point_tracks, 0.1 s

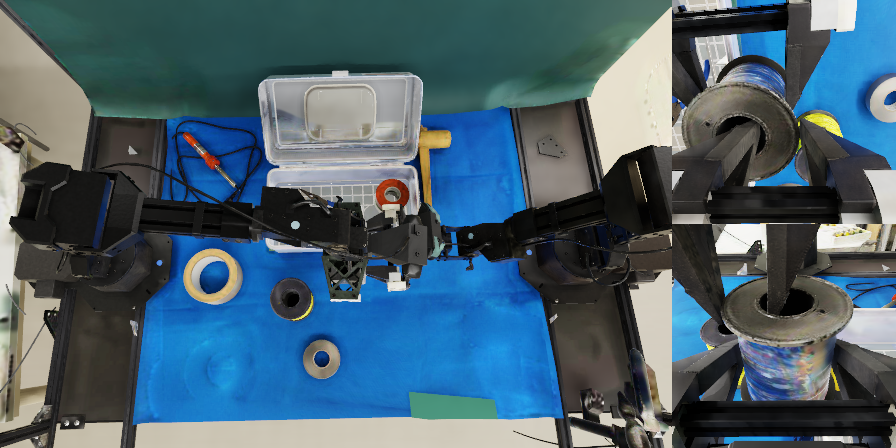R 29 48 753, -99 7 12, -3 -96 27, 58. L 23 65 715, 11 28 95, -4 96 -28, 25. Camera 890, -1 -27 -96
0: (418.7, 246.3, 0.738)
1: (353.0, 271.6, 0.742)
2: (351.1, 229.8, 0.764)
10: (343.2, 245.4, 0.600)
11: (349.1, 274.3, 0.709)
12: (349.9, 248.7, 0.721)

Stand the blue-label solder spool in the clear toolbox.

0: (418.7, 246.3, 0.738)
1: (353.1, 272.9, 0.742)
2: (351.1, 228.5, 0.764)
10: (343.5, 245.4, 0.600)
11: (349.3, 267.1, 0.712)
12: (349.7, 255.7, 0.718)
